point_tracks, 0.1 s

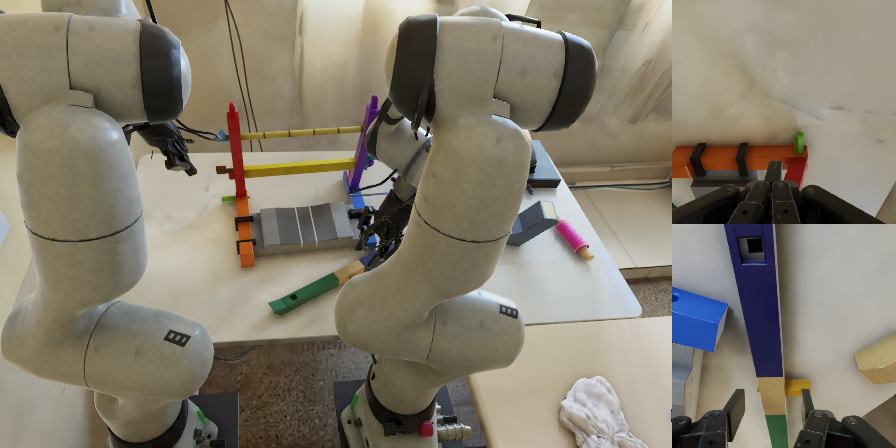R 70 72 1109, -48 76 43, 53 65 -54, 50. L -343 -127 1129, 31 58 75, -18 -74 65, 0. Camera 922, 7 -67 -74
0: (394.0, 215.2, 1.057)
1: (357.9, 244.8, 1.128)
2: (375.1, 265.4, 1.090)
10: (161.1, 133.4, 1.039)
11: (190.9, 167.6, 1.136)
12: (190.7, 173.2, 1.123)

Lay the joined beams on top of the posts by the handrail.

0: (388.9, 222.6, 1.075)
1: (353.6, 251.7, 1.145)
2: (370.8, 271.9, 1.108)
10: (161.1, 133.4, 1.039)
11: (190.9, 167.5, 1.136)
12: (190.7, 173.2, 1.122)
